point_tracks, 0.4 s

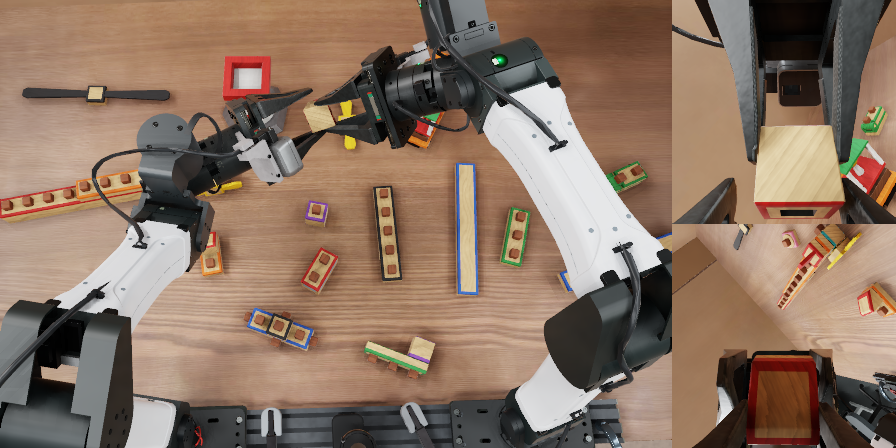R -6 -135 687, -85 11 52, 37 83 42, 31. L -32 -138 706, 87 -46 15, 36 82 44, 49. Camera 885, 1 -31 -95
0: (423.1, 89.7, 0.624)
1: (323.5, 93.5, 0.676)
2: (339.0, 131.5, 0.697)
10: (223.3, 156.3, 0.687)
11: (320.5, 138.1, 0.721)
12: (299.5, 87.8, 0.691)

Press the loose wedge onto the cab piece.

0: (421.4, 89.5, 0.621)
1: (326.8, 104.8, 0.680)
2: (333.0, 119.9, 0.689)
10: (189.3, 172.2, 0.684)
11: (288.5, 153.7, 0.719)
12: (265.9, 103.2, 0.689)
